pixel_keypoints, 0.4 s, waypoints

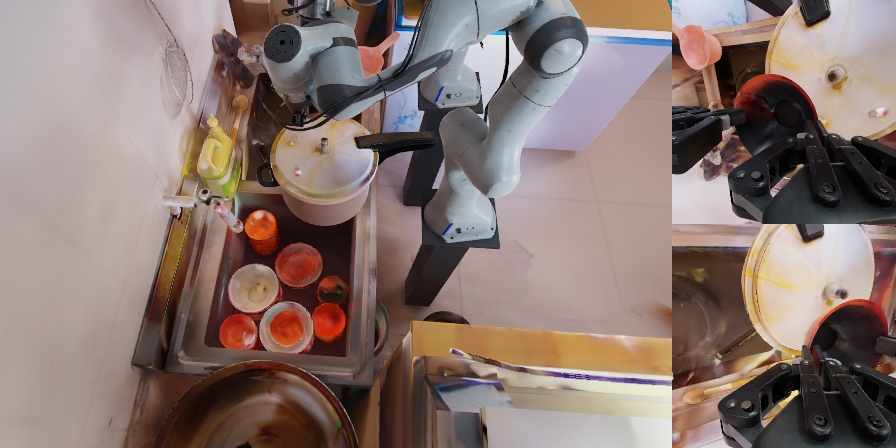R -66 -381 1149, -10 75 66, -11 65 -75, 8. L -80 -286 1095, 4 9 100, -12 99 -8, 6. Camera 1211, 1 -46 -89

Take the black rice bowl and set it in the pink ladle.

R480219499477287497476291502 L463303501468344500470318501
